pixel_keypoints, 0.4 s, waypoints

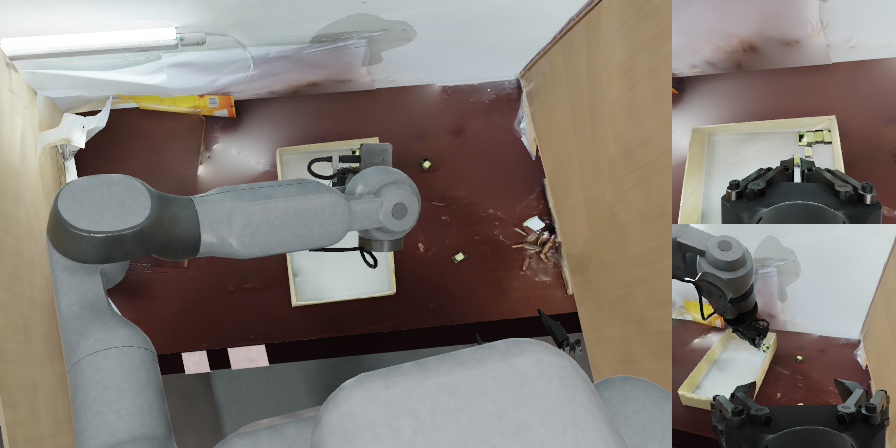R 228 133 1111, -32 -70 63, 93 -35 8, 89. L 27 -86 1342, -13 -25 96, 99 -4 12, 8. Camera 1340, 0 -17 -99

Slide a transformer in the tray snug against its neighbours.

R716763500 L528436507524414506509414507
